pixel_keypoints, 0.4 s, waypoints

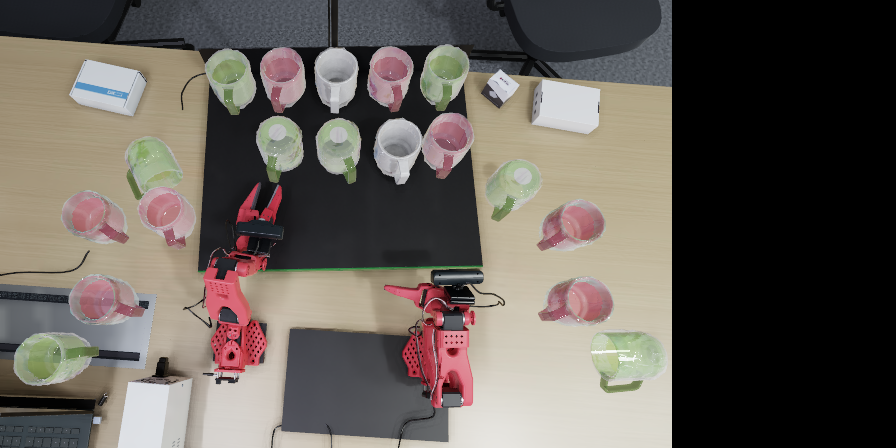R 184 124 865, 0 -18 98, 98 19 3, 116. L -143 -71 893, 14 -93 33, -99 -13 3, 35. Camera 919, 0 -25 -97

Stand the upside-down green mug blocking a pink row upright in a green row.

L425504532422422529451428529
